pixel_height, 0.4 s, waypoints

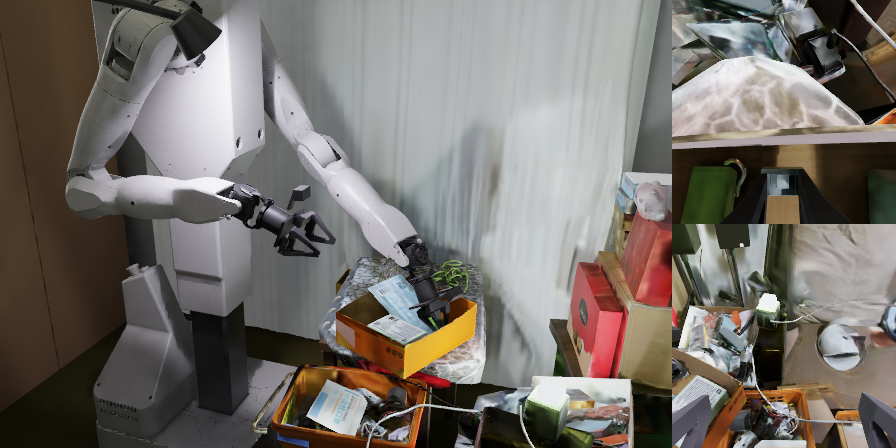R -29 517 1277, 87 36 -35, -36 -2 -93, 89. L 277 828 1444, 35 85 -39, -74 0 -67, 19. Base. Camera 875, 0 34 94, 100 0 0

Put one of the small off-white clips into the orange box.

R323246358500500500499 L442336034502500502495 B500500500
